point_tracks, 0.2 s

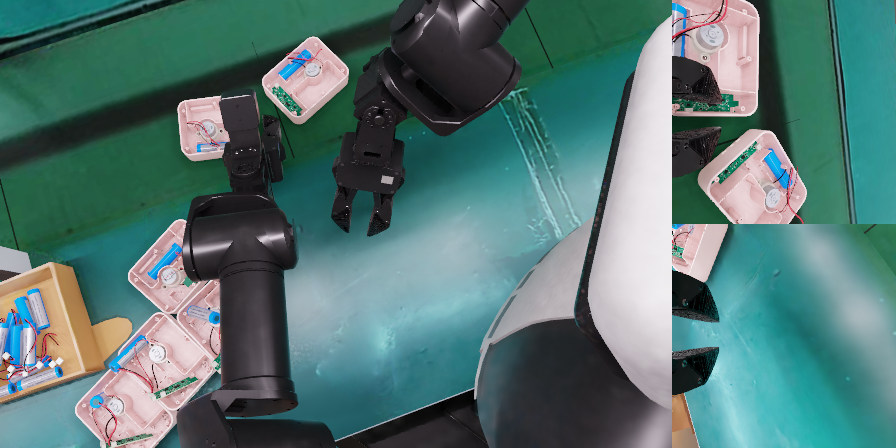R 34 6 842, -7 60 79, 99 16 -4, 25. L -134 -173 970, -9 -58 81, 99 -13 2, 23. Camera 943, 0 -18 -98
0: (368.7, 172.7, 0.747)
1: (344.0, 225.7, 0.843)
2: (374.2, 230.7, 0.842)
10: (254.5, 155.7, 0.873)
11: (268.6, 119.5, 0.970)
12: (243.2, 122.7, 0.969)

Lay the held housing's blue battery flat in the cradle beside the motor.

0: (368.7, 172.8, 0.747)
1: (344.2, 225.8, 0.843)
2: (373.9, 230.8, 0.842)
10: (254.8, 156.3, 0.865)
11: (269.3, 119.9, 0.963)
12: (243.7, 123.2, 0.962)
